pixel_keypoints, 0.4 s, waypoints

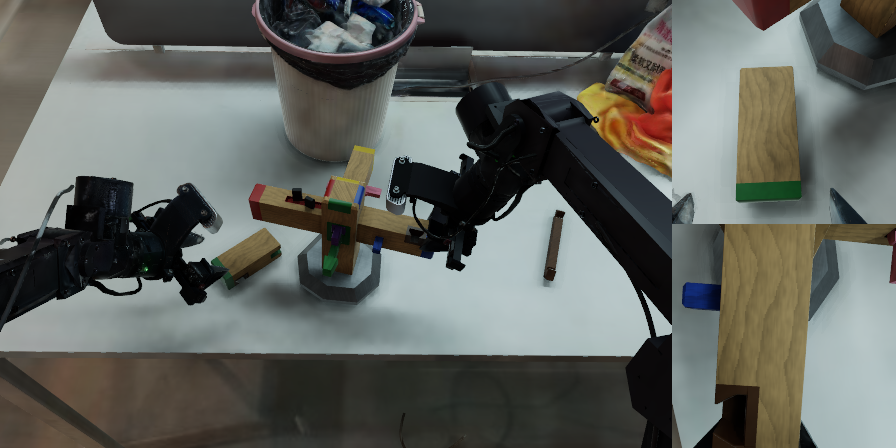R 128 18 699, -37 47 80, 25 -78 57, 32. L -185 46 747, 52 5 85, 65 63 -43, 64. Camera 716, 2 -58 -81

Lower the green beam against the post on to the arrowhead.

R646450500592536506595503495 L316552535399581529367524531
